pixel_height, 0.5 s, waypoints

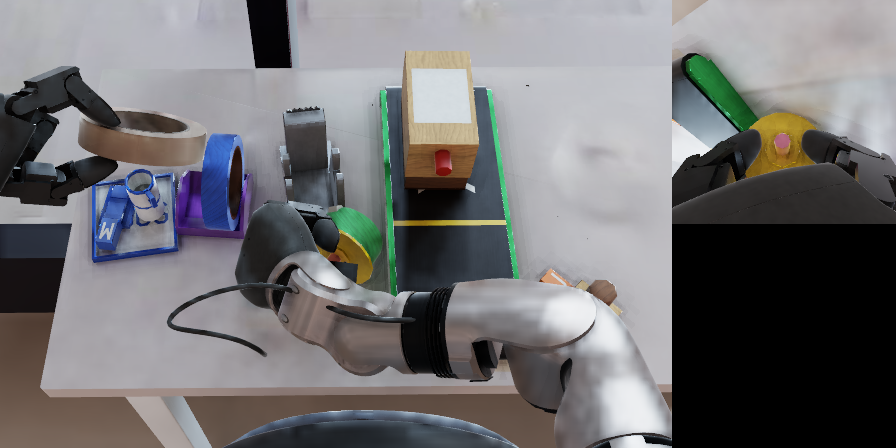R -11 650 331, 51 78 37, -84 35 42, 33, tips -12 55 128, -13 96 125, -47 34 57. L -189 501 374, 90 39 17, 18 -72 67, 24, tips 24 62 120, 28 93 125, 51 33 44. Camera 694, 0 86 51, 100 0 0

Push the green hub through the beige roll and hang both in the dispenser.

R329270038500500499505 L107141193500500500476
